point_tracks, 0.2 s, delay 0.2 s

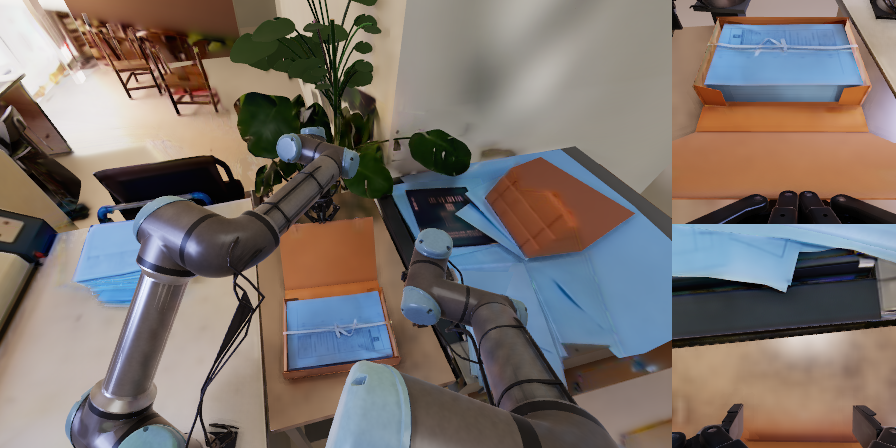R 217 246 880, 2 67 74, 12 73 -67, 88. L -43 22 1006, 8 97 23, -99 10 -6, 0. Camera 898, -2 -67 -74
0: (419.0, 288.2, 0.791)
1: (406.4, 293.1, 0.916)
2: (417.1, 327.8, 0.844)
10: (319.3, 194.4, 0.979)
11: (319.7, 231.0, 1.006)
12: (325.8, 230.4, 1.007)

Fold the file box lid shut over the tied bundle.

0: (419.1, 288.1, 0.791)
1: (406.5, 293.1, 0.916)
2: (417.2, 327.7, 0.844)
10: (320.6, 199.2, 0.946)
11: (321.1, 236.9, 0.973)
12: (327.3, 236.2, 0.974)
